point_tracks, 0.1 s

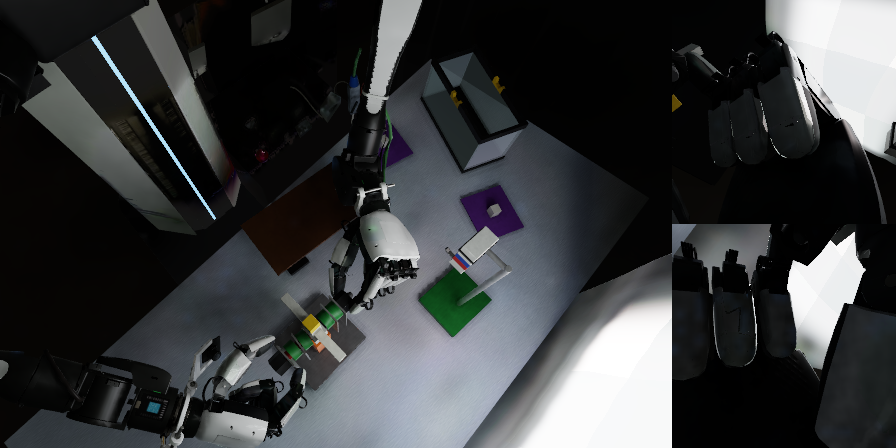R -82 207 651, 73 -66 18, -66 -75 -8, 50, tips 39 105 69, 40 31 75, 23 74 8, 39 72 -5, 53 72 -17. L 15 120 687, -70 69 -19, 60 44 -66, 26, tips 30 -98 71, 31 -45 74, 19 -74 9, 32 -73 -5, 47 -73 -20. Camera 857, 0 -36 -93
0: (220.6, 419.0, 0.629)
1: (297.4, 377.0, 0.653)
2: (266.5, 343.5, 0.648)
3: (0.039, 0.105, 0.069)
4: (0.040, 0.031, 0.075)
5: (0.023, 0.074, 0.008)
6: (0.039, 0.072, -0.005)
7: (0.053, 0.072, -0.017)
10: (396.2, 246.7, 0.710)
11: (354.7, 306.9, 0.672)
12: (336.8, 290.8, 0.703)
13: (0.030, -0.098, 0.071)
14: (0.031, -0.045, 0.074)
15: (0.019, -0.074, 0.009)
16: (0.032, -0.073, -0.005)
17: (0.047, -0.073, -0.020)

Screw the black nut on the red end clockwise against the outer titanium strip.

0: (219.2, 420.0, 0.628)
1: (298.0, 380.4, 0.654)
2: (264.2, 343.0, 0.648)
10: (396.1, 246.6, 0.709)
11: (351.8, 304.3, 0.677)
12: (339.3, 293.1, 0.698)
13: (0.031, -0.098, 0.071)
